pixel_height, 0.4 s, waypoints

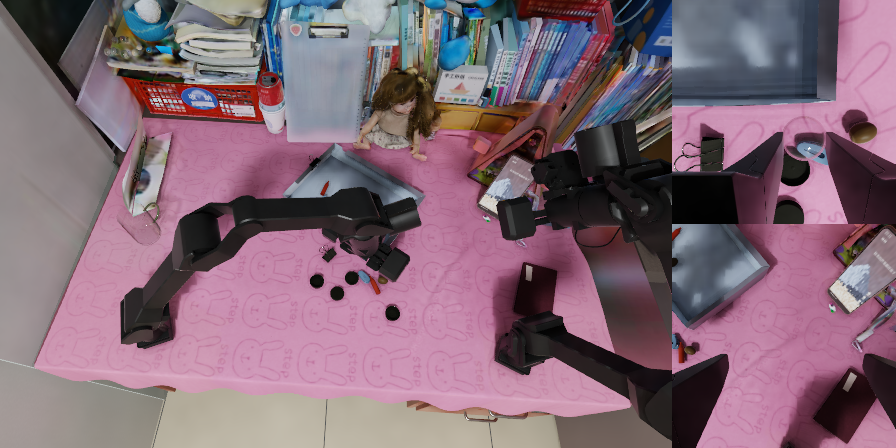R 343 547 345, -13 87 48, 97 1 25, 86. L 82 764 362, 13 98 17, 80 0 -60, 23. Camera 830, 2 87 50, 100 -2 0

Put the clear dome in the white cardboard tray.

R527212282500500500500 L366252075500500500495
